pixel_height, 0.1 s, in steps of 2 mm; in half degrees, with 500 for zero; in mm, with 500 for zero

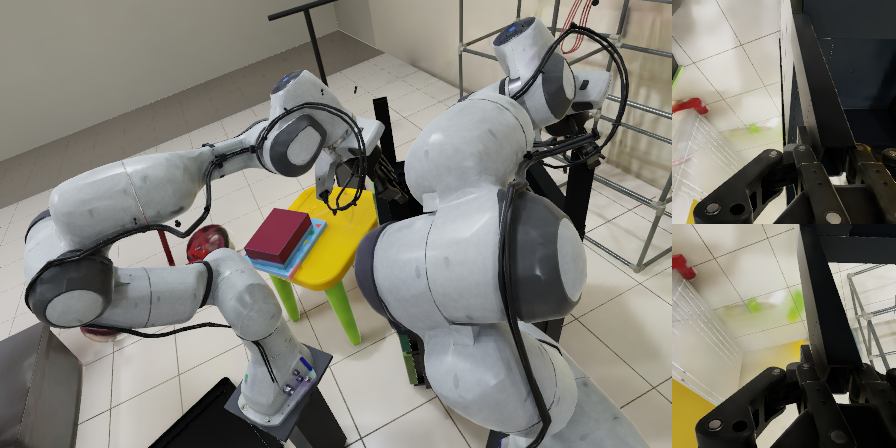R 398 558 698, 49 87 3, -4 -1 100, 23. L 11 552 692, 46 89 4, -4 -3 100, 24. Camera 1455, -16 65 74, 97 23 0

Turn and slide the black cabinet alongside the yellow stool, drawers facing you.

R578142449503481504477 L414206448496487500476
